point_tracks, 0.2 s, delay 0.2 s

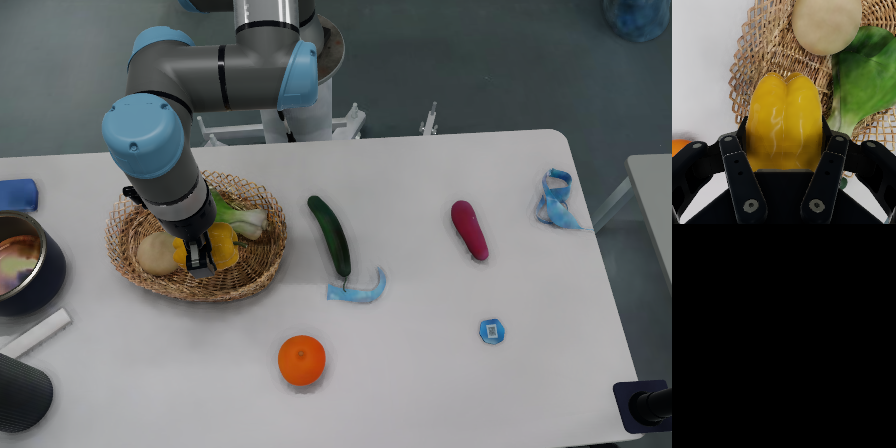R -198 38 808, -1 45 90, -19 -88 44, 62. Camera 856, 0 -46 -89
0: (187.8, 212.3, 0.700)
1: (209.1, 273.6, 0.790)
2: (204.6, 225.1, 0.826)

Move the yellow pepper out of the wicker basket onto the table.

0: (184.7, 210.8, 0.688)
1: (205.5, 261.1, 0.786)
2: (203.2, 236.0, 0.805)
